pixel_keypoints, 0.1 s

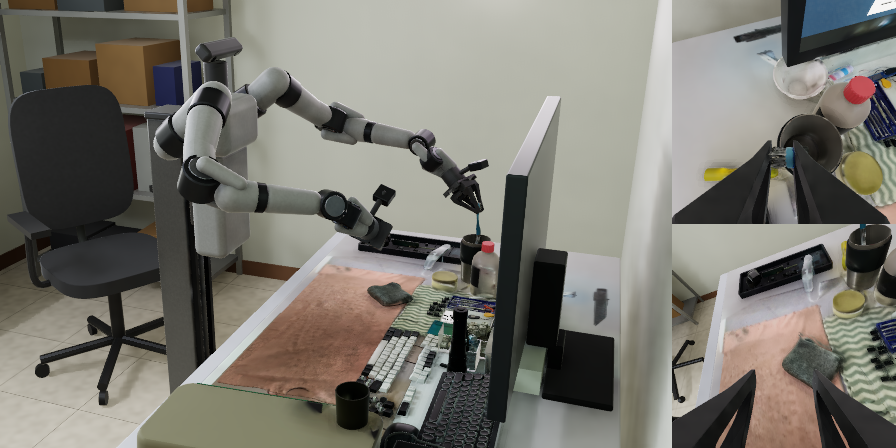R 99 27 1819, 27 19 94, 85 42 -33, 44. L 399 -42 2063, 58 79 -21, -63 27 -72, 17. Camera 863, 0 -94 -34

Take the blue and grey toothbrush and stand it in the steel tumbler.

R528502500527507501552525499 L615434501639485503642483497
